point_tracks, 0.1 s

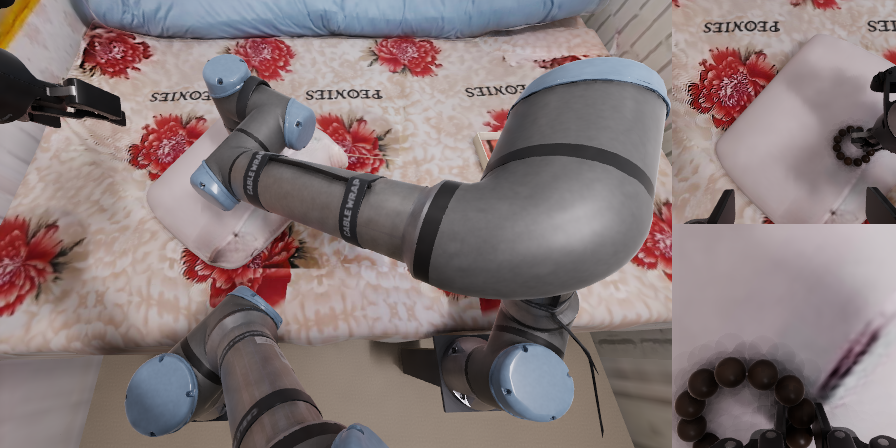R -186 -120 734, -2 40 92, 100 1 2, 21. L -352 -150 397, -5 -8 100, 100 -3 5, 88. Camera 739, 2 -41 -91
0: (254.9, 149.5, 0.624)
1: (258.4, 178.7, 0.733)
2: (273.9, 178.9, 0.734)
10: (-7.6, 85.0, 0.277)
11: (130.4, 119.6, 0.399)
12: (52.8, 120.8, 0.394)

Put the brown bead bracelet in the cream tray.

0: (255.1, 149.0, 0.622)
1: (262.5, 178.3, 0.732)
2: (270.2, 178.4, 0.732)
